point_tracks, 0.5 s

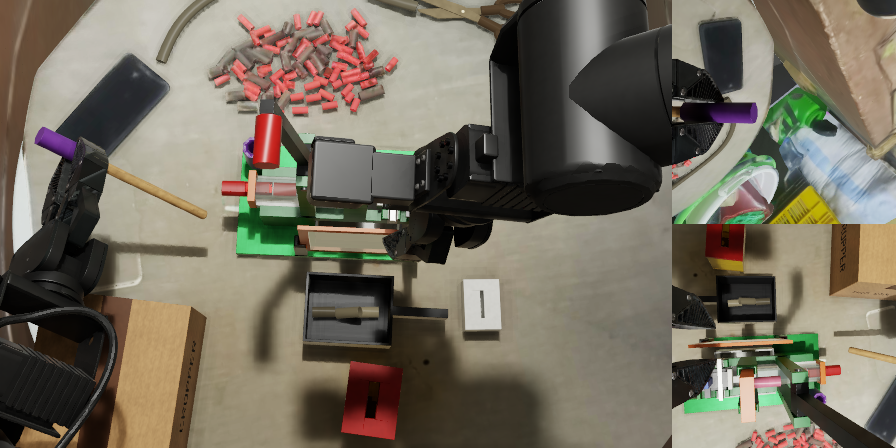R 60 -7 828, -24 16 96, 6 -98 18, 29. L -246 -64 858, 0 -78 63, 70 -45 -55, 18. Camera 1005, 0 -21 -98
0: (445.0, 192.3, 0.713)
1: (398.4, 242.4, 0.824)
2: (400.8, 191.6, 0.832)
10: (58.2, 256.7, 0.782)
11: (93.0, 147.9, 0.847)
12: (71.6, 167.4, 0.868)

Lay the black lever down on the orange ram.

0: (432.3, 167.0, 0.639)
1: (383.6, 216.3, 0.753)
2: (387.5, 158.5, 0.758)
10: (44.3, 252.2, 0.801)
11: (75.9, 160.7, 0.882)
12: (68.9, 173.8, 0.894)
